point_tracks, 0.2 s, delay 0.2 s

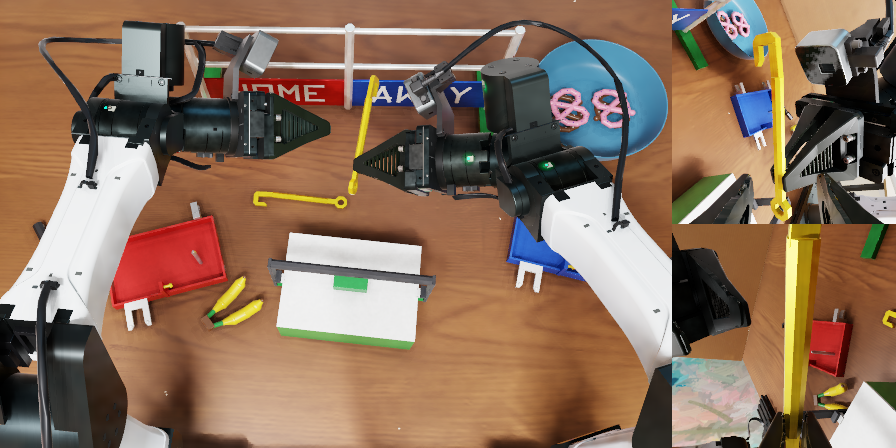R 34 -66 742, -91 0 42, 42 5 91, 8. L -25 -105 719, 94 -2 34, 34 10 -93, 31. Camera 901, -1 -33 -94
0: (470.8, 161.4, 0.692)
1: (361.2, 164.5, 0.729)
2: (370.3, 167.7, 0.755)
10: (203.4, 125.0, 0.677)
11: (320.7, 127.6, 0.695)
12: (306.3, 129.4, 0.742)

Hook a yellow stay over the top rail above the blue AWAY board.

0: (470.9, 161.4, 0.692)
1: (362.5, 165.0, 0.733)
2: (369.0, 167.2, 0.751)
10: (222.7, 124.5, 0.682)
11: (337.9, 126.2, 0.704)
12: (321.4, 128.0, 0.750)
